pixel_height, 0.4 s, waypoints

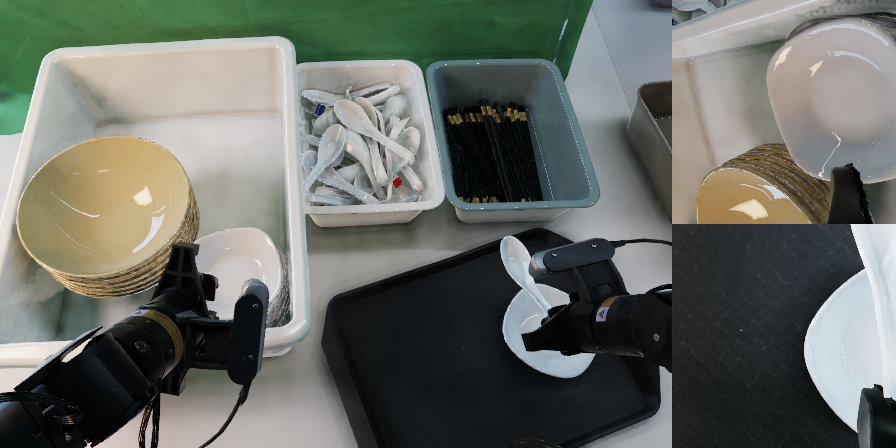R 269 651 246, -10 94 33, 96 1 27, 13. L -138 556 240, 12 78 62, -13 63 -77, 27. Camera 778, 0 86 52, 100 0 0

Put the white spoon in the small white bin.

R476218143511515502487 L207300222500500500499
